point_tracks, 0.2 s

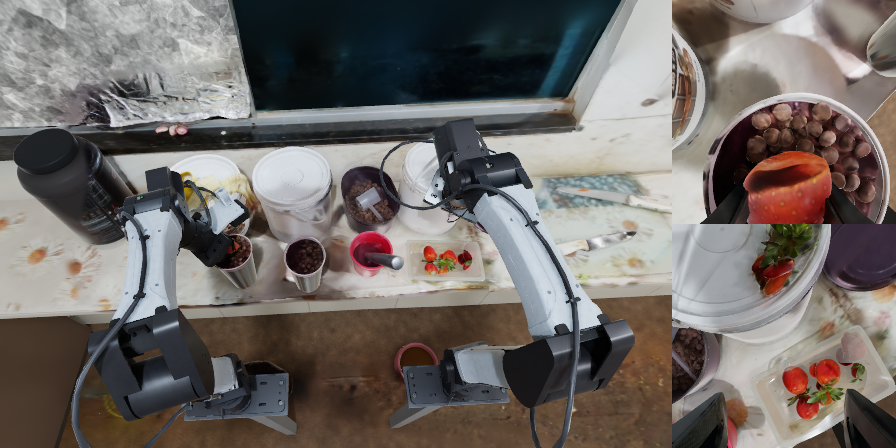R 236 -49 732, 22 4 98, 88 42 -22, 58. L -234 51 779, 27 26 93, 74 55 -37, 31. Camera 836, -1 -54 -84
0: (460.3, 192.1, 0.615)
1: (435.2, 192.0, 0.740)
2: (472.0, 207.8, 0.724)
10: (190.9, 234.3, 0.668)
11: (234.2, 254.6, 0.770)
12: (219.2, 240.9, 0.789)

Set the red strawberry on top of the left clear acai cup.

0: (421.7, 184.8, 0.614)
1: (399.4, 186.9, 0.739)
2: (437.0, 199.5, 0.726)
10: (191.1, 236.9, 0.665)
11: (237.8, 258.0, 0.764)
12: (218.2, 239.9, 0.789)
